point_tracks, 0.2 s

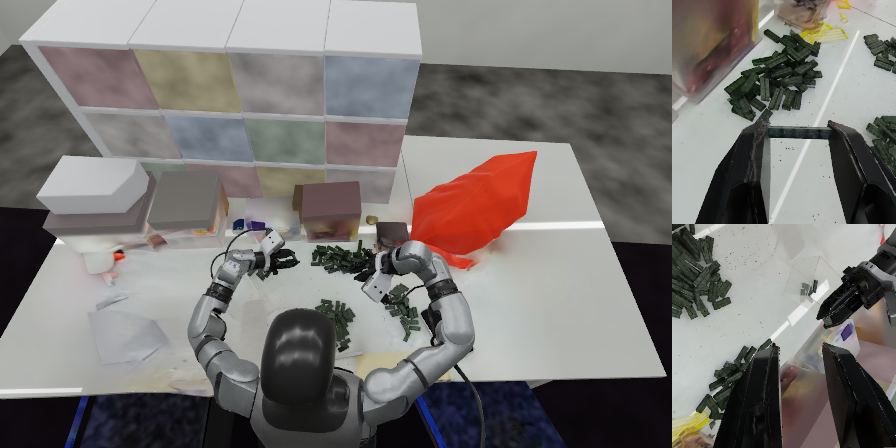R 45 124 899, -71 31 63, -64 -66 -40, 23. L -122 98 1058, 79 -1 62, 49 62 -61, 32. Camera 1073, 1 -56 -83
0: (393.6, 262.6, 0.823)
1: (359.5, 279.5, 0.908)
2: (348.7, 268.8, 0.891)
10: (255.8, 260.7, 0.984)
11: (297.8, 263.9, 1.042)
12: (290.3, 251.8, 1.074)

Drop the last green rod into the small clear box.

0: (393.6, 262.5, 0.823)
1: (359.6, 279.5, 0.908)
2: (348.6, 268.6, 0.891)
10: (232.6, 264.4, 0.996)
11: (266.2, 258.0, 1.091)
12: (261.9, 254.2, 1.099)
